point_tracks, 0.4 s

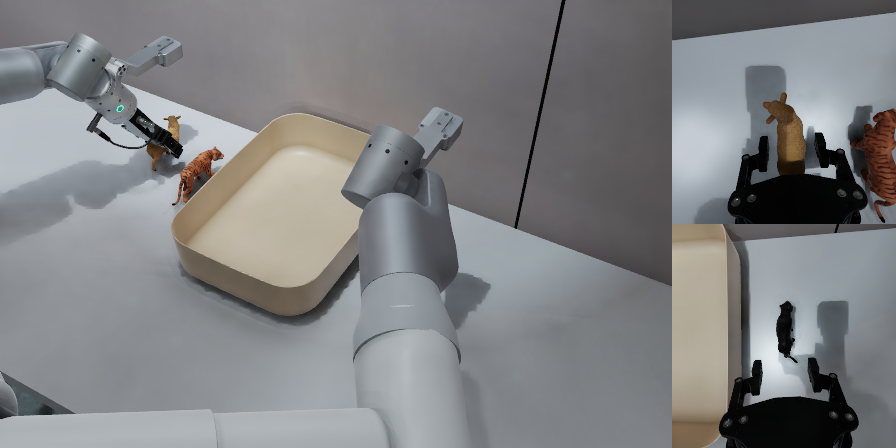R 87 17 1117, 16 27 95, 87 41 -26, 49. L -291 -134 1417, 28 32 91, 84 38 -39, 49. Camera 931, 0 -72 -70
0: (393.9, 211.6, 1.003)
1: (379.0, 226.4, 1.126)
2: (425.7, 248.2, 1.108)
10: (126.5, 112.4, 1.309)
11: (178.1, 151.2, 1.404)
12: (146.9, 137.1, 1.431)

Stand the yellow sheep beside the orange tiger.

0: (394.0, 211.8, 1.003)
1: (378.9, 226.5, 1.127)
2: (426.0, 248.5, 1.108)
10: (126.4, 111.5, 1.309)
11: (178.9, 150.8, 1.403)
12: (145.9, 135.8, 1.432)
